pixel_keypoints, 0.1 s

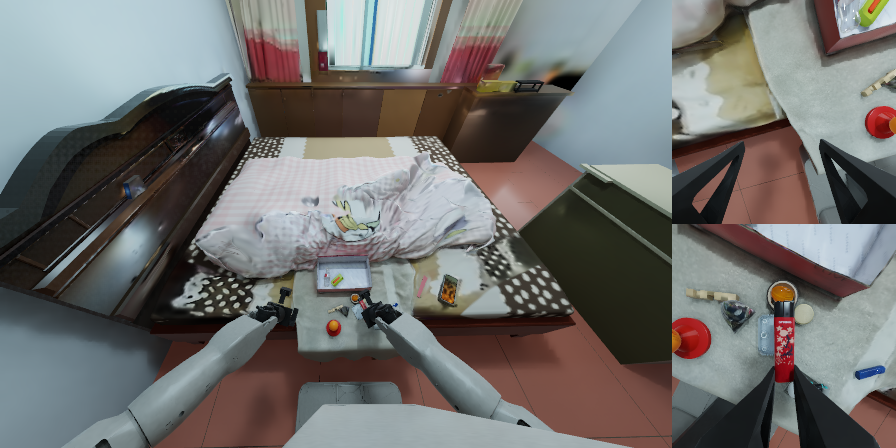R 148 411 865, -17 38 91, 88 -36 31, 20. L -222 392 836, 10 34 93, 97 19 -17, 88. Base. Camera 991, -1 -66 -75

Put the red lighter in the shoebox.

R544635473530633480535629475 L440636500463637499438625501 B500500500
